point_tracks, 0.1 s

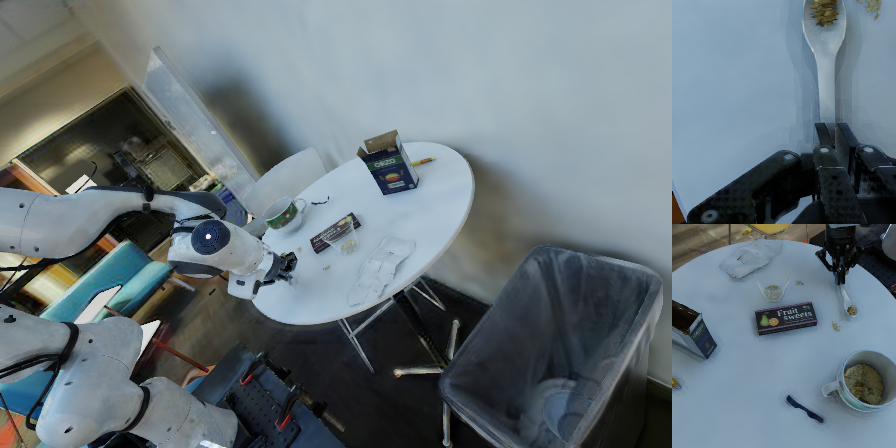R -136 142 906, 27 34 90, 84 -54 -4, 10. Camera 515, -50 -71 -50
0: (266.6, 265.6, 0.798)
1: (282.1, 278.6, 0.907)
2: (291.1, 272.8, 0.906)

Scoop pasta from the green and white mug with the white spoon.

0: (270.0, 269.4, 0.803)
1: (287.2, 281.4, 0.911)
2: (293.1, 277.5, 0.910)
